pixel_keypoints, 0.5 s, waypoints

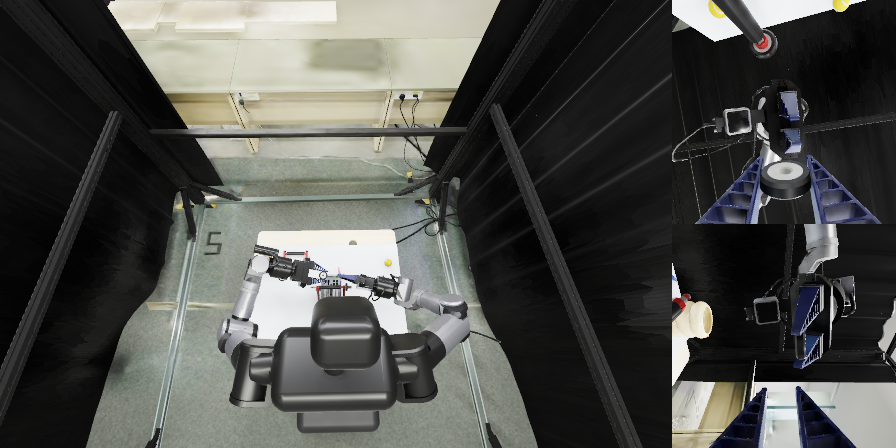R 16 228 1164, -99 -17 0, 5 -32 -95, 24. L -46 222 1145, 90 25 36, 15 -95 28, 36. Camera 1440, 1 -42 -91

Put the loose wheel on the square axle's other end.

R539592496511590517512578521 L452579458472578500472585510
